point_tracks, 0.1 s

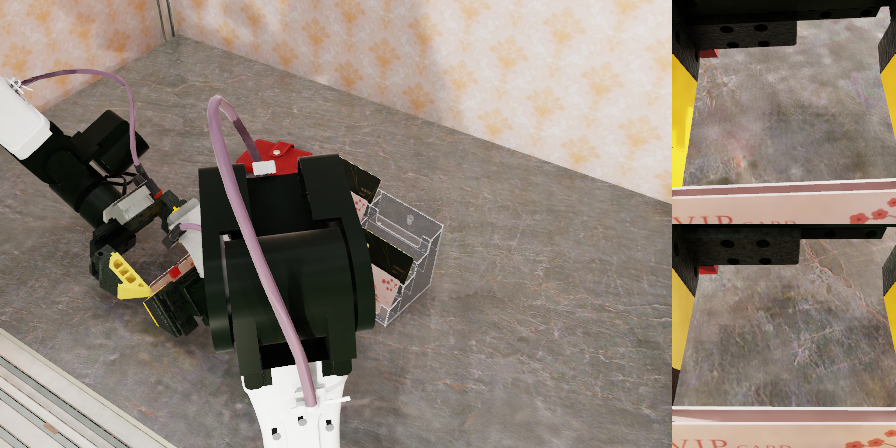R -186 67 822, -71 0 70, 59 -55 59, 85. L -210 53 836, 76 63 -17, -59 55 -59, 85. Camera 652, 0 -74 -68
0: (246.0, 284.7, 0.738)
1: (154.9, 304.3, 0.791)
2: (215.9, 254.0, 0.853)
10: (103.5, 206.7, 0.857)
11: (138.0, 291.4, 0.805)
12: (199.3, 242.6, 0.867)

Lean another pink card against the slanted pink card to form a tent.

0: (245.9, 287.2, 0.738)
1: (156.0, 305.3, 0.793)
2: (215.4, 256.9, 0.853)
10: (103.6, 208.8, 0.858)
11: (138.5, 292.6, 0.807)
12: (198.1, 245.8, 0.868)
